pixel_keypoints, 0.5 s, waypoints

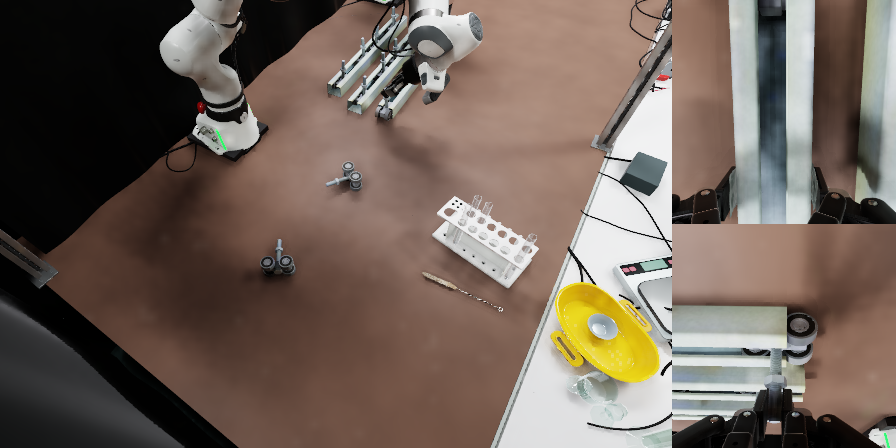R 160 -416 1245, -51 18 84, -51 72 -47, 12. L 369 -656 1481, 7 58 81, -84 -40 36, 57. Camera 870, -7 -58 -81

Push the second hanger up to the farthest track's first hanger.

R579275515557295518549309510 L602191500592236497605242503
